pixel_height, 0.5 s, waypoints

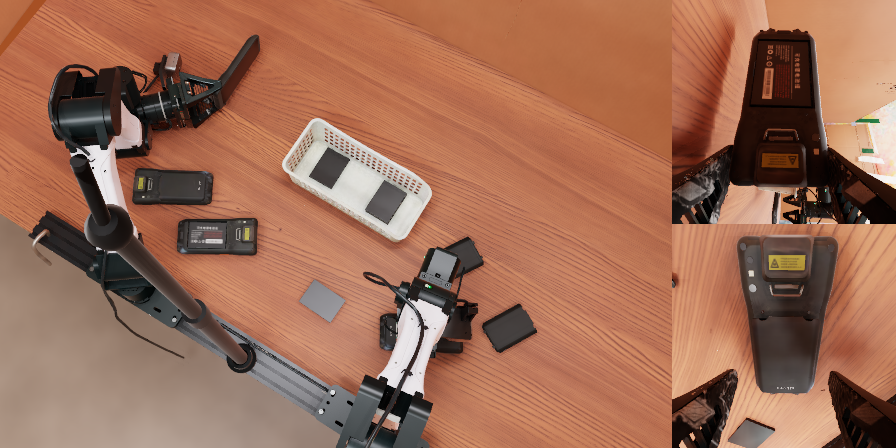R 140 1339 202, 0 100 0, -2 0 -100, 71. L -230 1334 659, 96 5 27, 5 -100 -1, 74. Camera 1394, 0 96 28, 100 0 0

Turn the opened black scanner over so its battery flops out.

R412328055 L217093064470498491480
